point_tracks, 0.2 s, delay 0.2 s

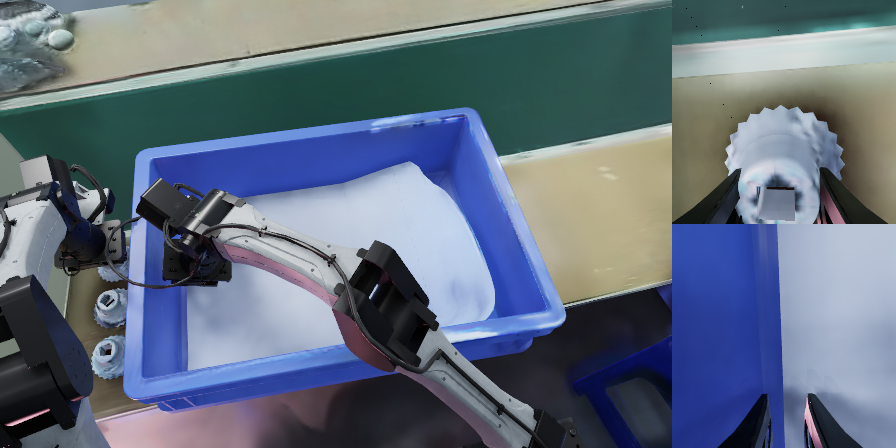R -247 92 815, -39 42 82, 91 7 40, 21. L -394 57 841, -4 30 95, 99 -15 9, 40. Camera 788, 0 -51 -86
0: (201.9, 251.8, 0.717)
1: (177.8, 277.8, 0.807)
2: (202.8, 278.5, 0.824)
10: (78.2, 237.7, 0.727)
11: (127.8, 253.9, 0.844)
12: (92.8, 259.0, 0.839)

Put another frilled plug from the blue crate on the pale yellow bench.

0: (201.9, 251.8, 0.717)
1: (177.7, 277.8, 0.807)
2: (202.9, 278.5, 0.824)
10: (79.5, 238.5, 0.728)
11: (133.4, 253.7, 0.846)
12: (90.3, 260.1, 0.840)
